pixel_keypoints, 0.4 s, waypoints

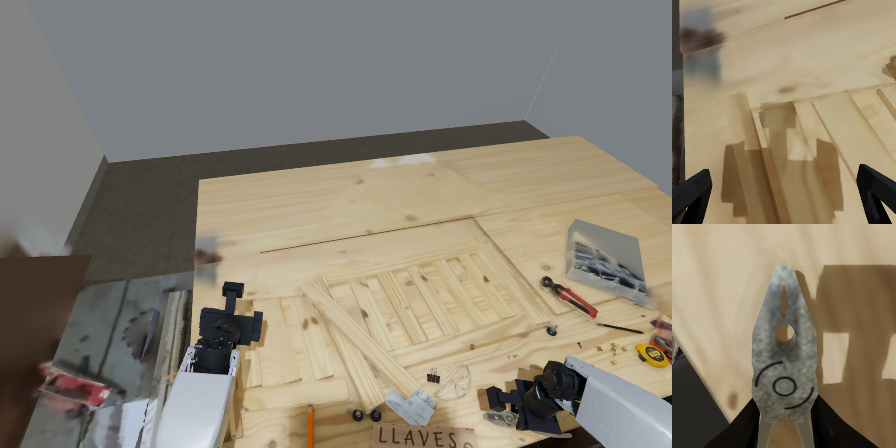R 425 455 772, -9 74 66, 12 -65 75, 32. L -244 222 815, -9 -10 99, 99 13 11, 89. Base. Camera 866, 3 -73 -68

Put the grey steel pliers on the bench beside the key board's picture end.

R706761508682798523680783492 L390666500 B500500500
